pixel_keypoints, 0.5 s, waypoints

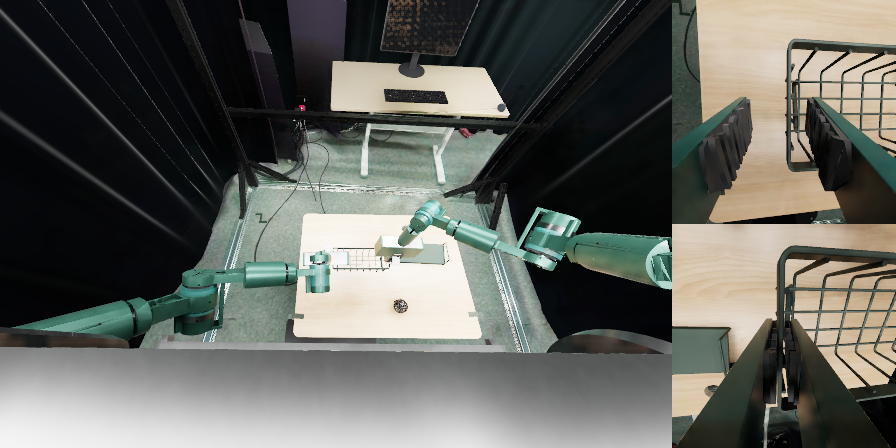R 210 142 926, -12 49 87, -99 -6 -10, 6. L -21 138 904, 8 15 98, 100 -4 -8, 36. Base. Camera 1055, 2 -48 -88

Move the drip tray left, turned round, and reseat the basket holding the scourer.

R562534500553552499549552501 L492552511501552510490552509 B500500500
